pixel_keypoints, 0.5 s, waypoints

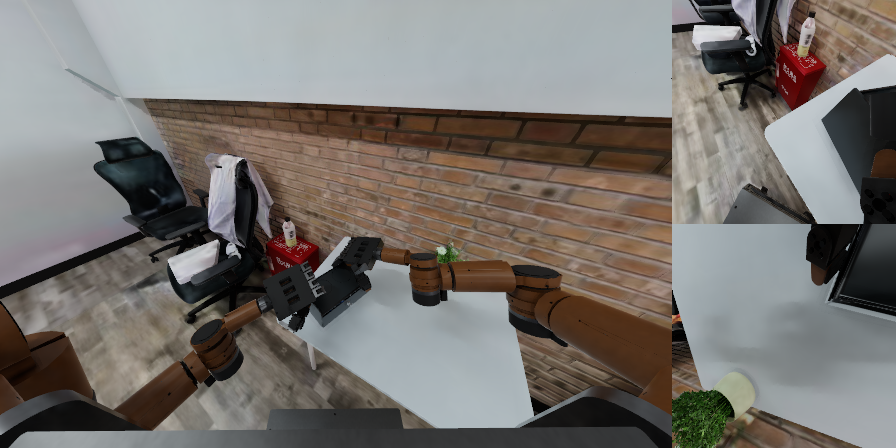R 95 222 795, 28 85 45, 25 39 -89, 113, tips -83 -38 169, -161 -185 131, -129 -201 138, -37 -90 44, -19 -109 35. L -91 273 683, 1 56 83, 40 -76 51, 0, tips -94 89 132, -90 102 132, -44 75 93, -37 90 43, -18 109 36. Base. Camera 717, 0 -82 -57

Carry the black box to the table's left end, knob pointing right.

R511544524513563516525588537t500500500i500500499m500500499r500500500l500500500 L473602509476610508475619507t500500500i500500500m500500500r500500499l500500500 B500500500
